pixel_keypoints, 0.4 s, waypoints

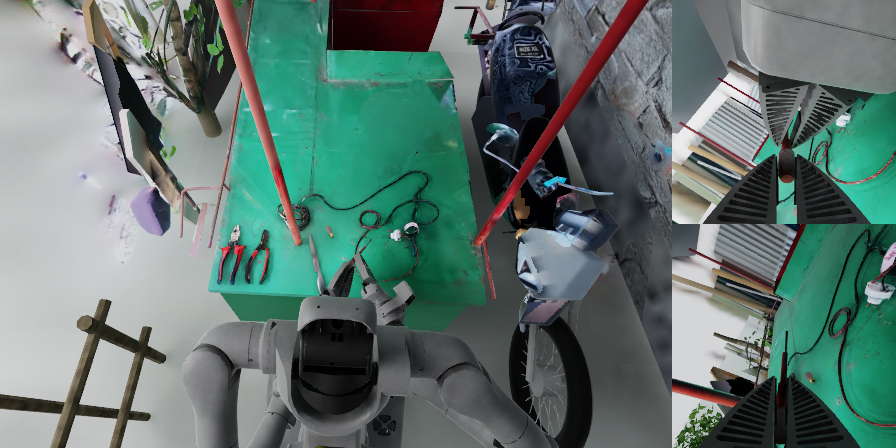R 72 108 1263, -36 -73 58, 43 43 80, 12. L 38 136 1263, 37 -83 41, 50 56 66, 19. Camera 1291, 1 -48 -88

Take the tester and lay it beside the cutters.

R539599499520547493526555503 L498618502514569497511564507
